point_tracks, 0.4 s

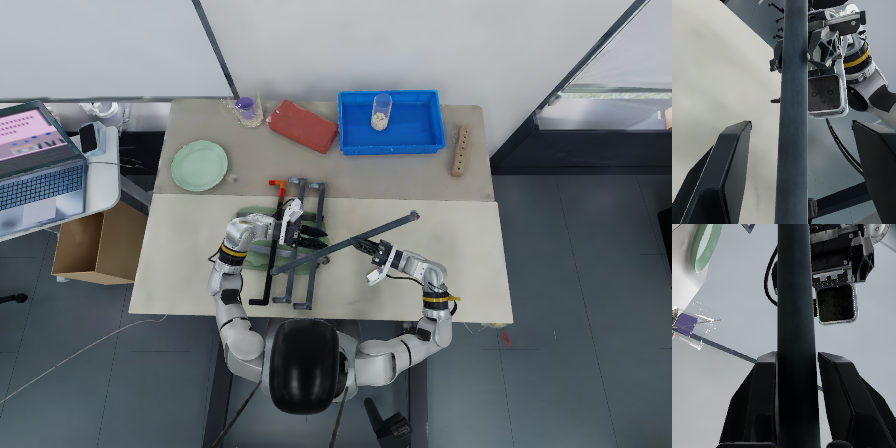R 47 43 841, -92 -38 10, -17 15 -97, 19. L -32 38 833, 97 19 13, 3 47 -88, 49. Camera 1030, 0 -30 -95
0: (397.3, 258.8, 0.828)
1: (354.8, 239.3, 0.860)
2: (353.1, 242.2, 0.822)
10: (277.3, 229.8, 0.818)
11: (323.6, 245.7, 0.803)
12: (323.8, 232.1, 0.864)

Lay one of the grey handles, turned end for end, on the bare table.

0: (411.5, 275.9, 0.836)
1: (375.3, 247.3, 0.877)
2: (375.6, 245.5, 0.858)
10: (257.9, 230.3, 0.805)
11: (307.8, 236.8, 0.812)
12: (303.1, 221.0, 0.867)
